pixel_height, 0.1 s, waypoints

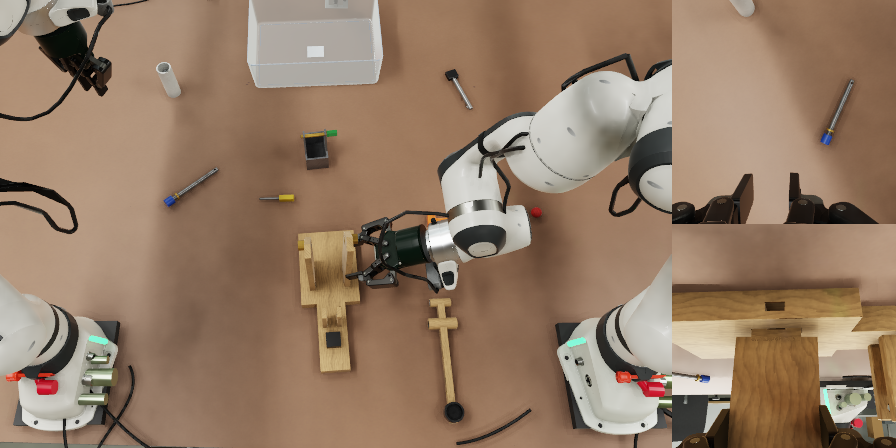R 15 1059 410, -90 43 -4, 5 1 -100, 66. L -458 822 667, 1 100 0, 91 -1 -42, 30. Camera 1154, -1 91 42, 100 1 0

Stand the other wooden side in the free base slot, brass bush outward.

R348262093501498500460 L094086332501500499499
